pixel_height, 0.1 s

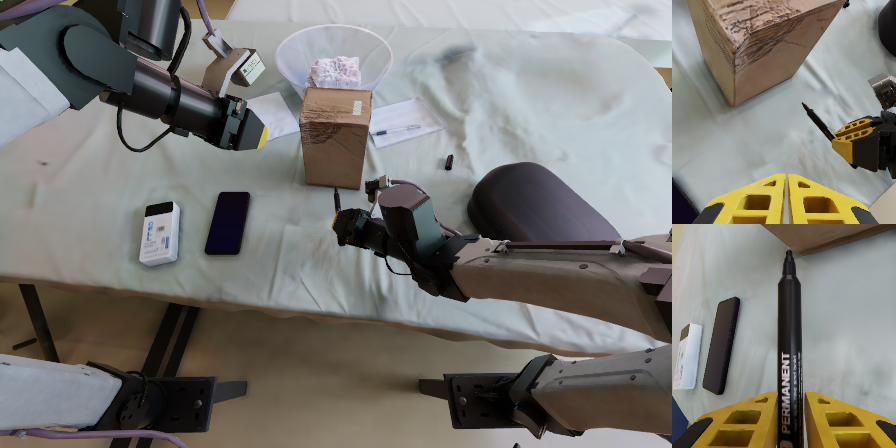R 12 477 270, -64 52 57, 70 70 14, 11. L -121 302 327, 57 74 35, 73 -27 -62, 0. Camera 566, 0 87 48, 100 0 0

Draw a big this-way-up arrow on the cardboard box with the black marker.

R341227056489497511489 L258132272503500499500
